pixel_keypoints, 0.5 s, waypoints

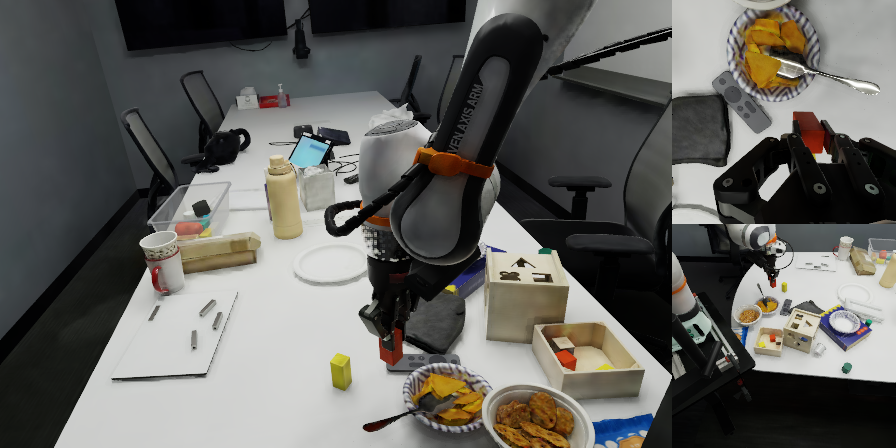R 93 182 727, 7 90 44, -68 36 -64, 29. Camera 625, -8 -90 -42

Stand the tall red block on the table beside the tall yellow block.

R472635503484720490478732511
